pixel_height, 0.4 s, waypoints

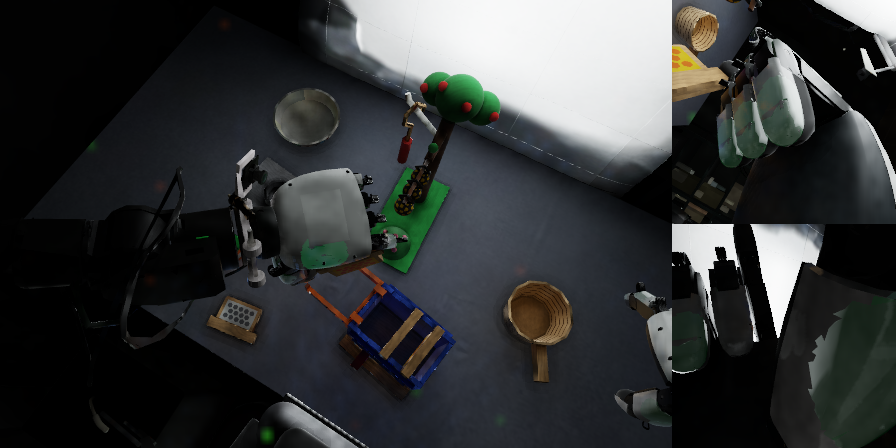R 369 555 55, -29 91 28, -19 24 -95, 95, tips 29 132 73, 30 10 82, 22 75 8, 38 73 -4, 53 71 -16. L 14 503 164, 36 91 -20, 92 -32 24, 83, tips 22 -126 81, 23 -19 85, 19 -74 16, 36 -73 4, 52 -73 -8. Camera 740, 0 93 37, 100 0 0

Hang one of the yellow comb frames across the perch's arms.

R638349186500500500500 L348268184496512534483t500500500
